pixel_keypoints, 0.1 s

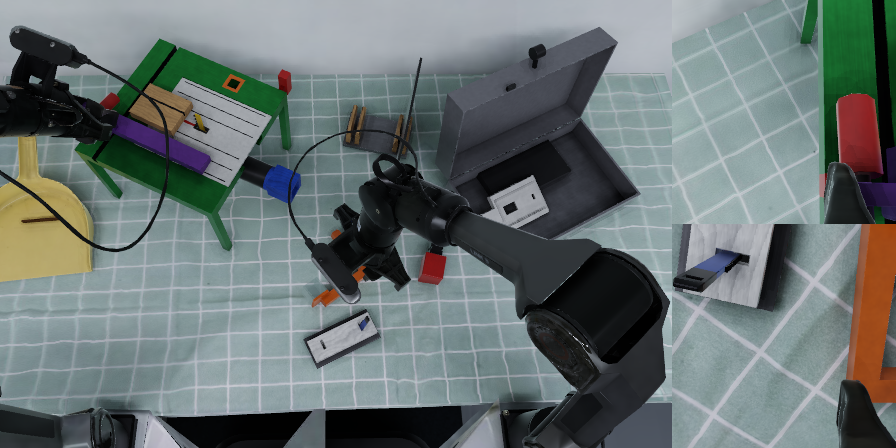R 40 62 821, -11 43 90, -63 -73 27, 31. L -332 -155 742, 23 -19 96, 91 39 -14, 42. Camera 847, 3 -37 -93

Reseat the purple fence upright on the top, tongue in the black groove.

R540512500538582499514540501 L198334507269342510258333503
